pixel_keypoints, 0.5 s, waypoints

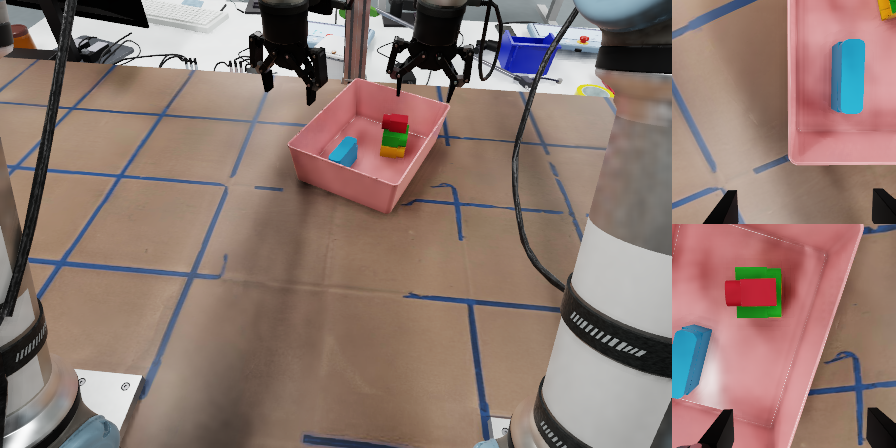R 164 -237 775, -3 68 74, 98 16 -11, 88. L -86 -235 762, -2 68 74, 88 36 -30, 87. Camera 611, 2 -67 -74

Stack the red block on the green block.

R602213483560306485616317485 L450215500480325499430300501
